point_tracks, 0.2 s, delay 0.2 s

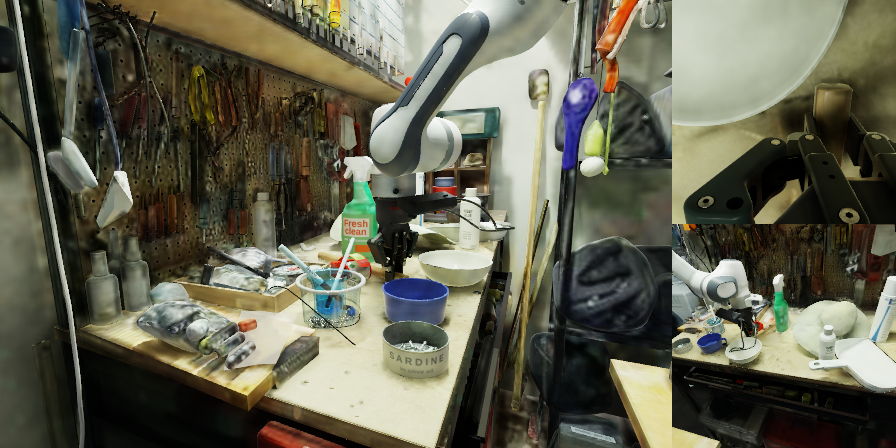R 122 107 772, 3 98 17, -76 13 -63, 24. Camera 253, -2 -98 -17
0: (394.0, 218.5, 0.751)
1: (401.0, 272.7, 0.785)
2: (387.2, 277.3, 0.758)

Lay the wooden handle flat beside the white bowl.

0: (393.6, 190.9, 0.740)
1: (396.8, 248.0, 0.768)
2: (390.4, 249.7, 0.755)
